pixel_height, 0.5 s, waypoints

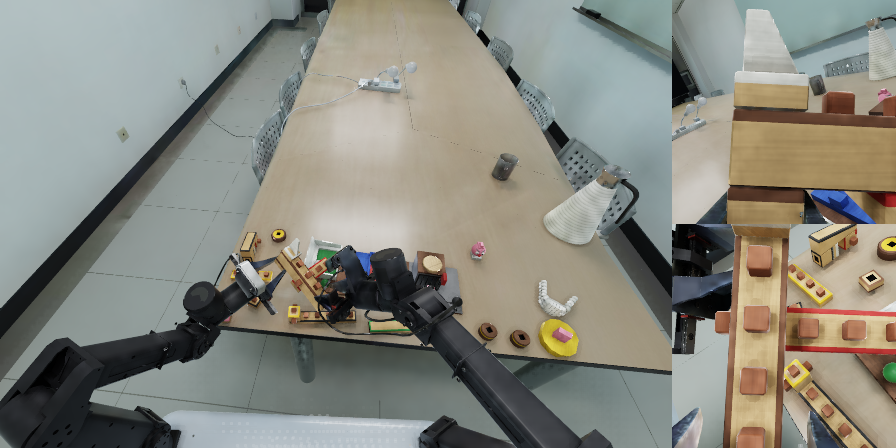R -8 588 329, -75 55 37, 59 31 75, 51. L -123 590 405, 76 -15 63, 63 40 -66, 31. Camera 820, 1 74 67, 100 -2 0

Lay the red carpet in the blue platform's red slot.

R318292217500499501501 L280264229500500500469
